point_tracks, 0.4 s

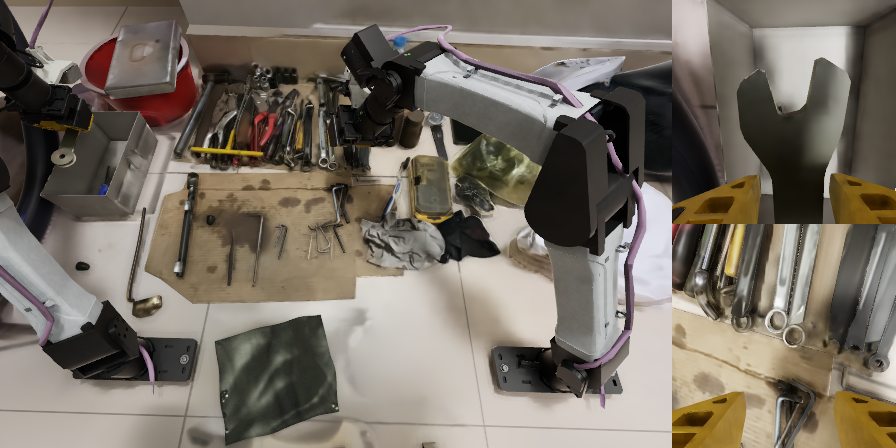R 25 -169 646, -36 16 92, 92 -9 37, 44. L -529 -197 631, -7 29 95, 100 2 7, 35. Camera 617, -1 -46 -89
0: (375.8, 113.6, 0.536)
1: (333.8, 141.6, 0.635)
2: (362.2, 141.9, 0.658)
10: (19.8, 82.9, 0.516)
11: (87.3, 126.6, 0.633)
12: (58.2, 125.4, 0.629)

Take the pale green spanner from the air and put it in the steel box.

0: (377.2, 122.3, 0.562)
1: (348.2, 152.2, 0.673)
2: (376.0, 147.2, 0.685)
10: (51.7, 117.9, 0.585)
11: (101.7, 155.0, 0.696)
12: (92.6, 155.0, 0.696)
